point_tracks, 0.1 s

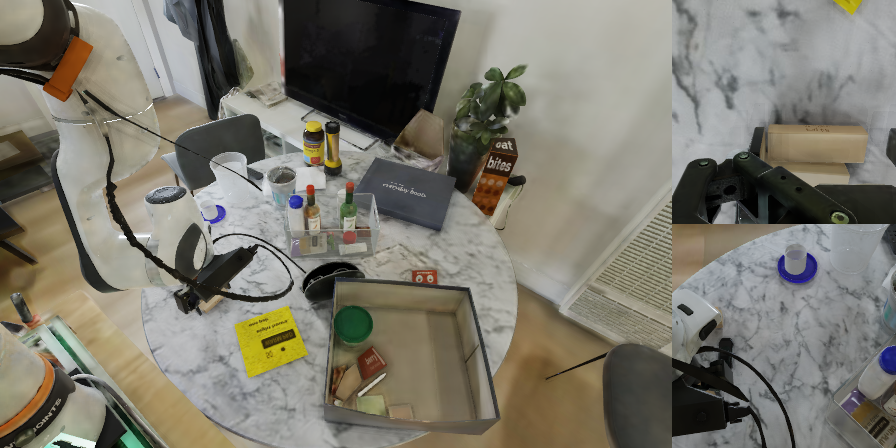R -307 191 821, -1 72 70, -55 58 -60, 88. Camera 736, 1 -71 -70
0: (200.6, 270.5, 0.737)
1: (229.9, 285.2, 0.853)
2: (196.3, 316.1, 0.788)

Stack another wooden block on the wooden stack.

0: (203.7, 271.6, 0.745)
1: (232.5, 285.6, 0.862)
2: (199.4, 316.6, 0.797)
